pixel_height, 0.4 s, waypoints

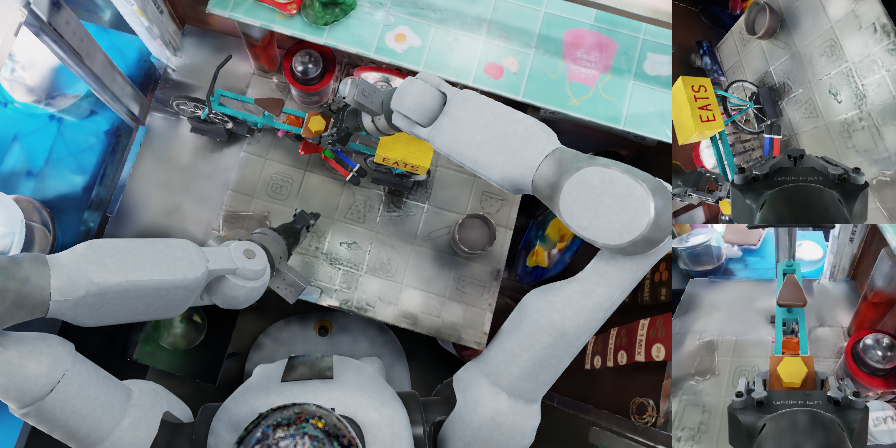R -43 998 377, -61 77 18, 28 0 96, 54. L -32 982 191, 39 81 45, -53 59 -61, 0. Camera 1182, 0 98 18, 100 0 0

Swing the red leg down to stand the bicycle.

R312116248501500500485 L318216200500500500500
